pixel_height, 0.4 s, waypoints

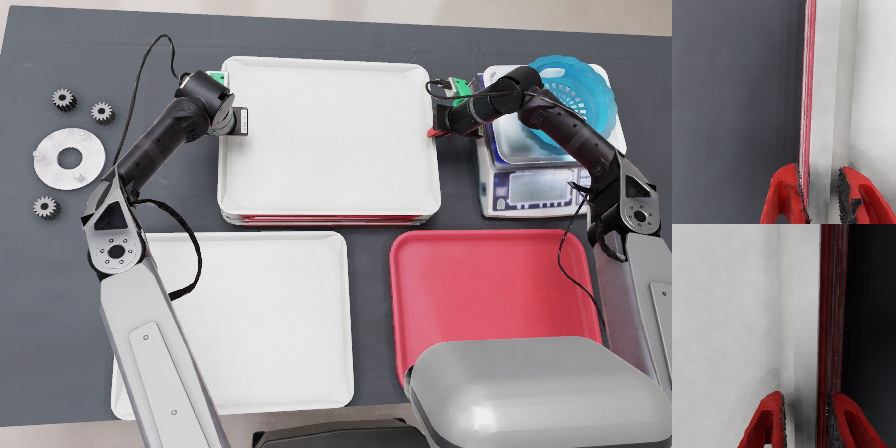R 325 902 460, -27 96 10, 96 27 3, 13. L -113 902 445, -1 96 27, 100 0 4, 12. Camera 1010, 12 95 28, 99 -13 0

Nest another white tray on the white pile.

R437134117500500500487 L221128117500500500488
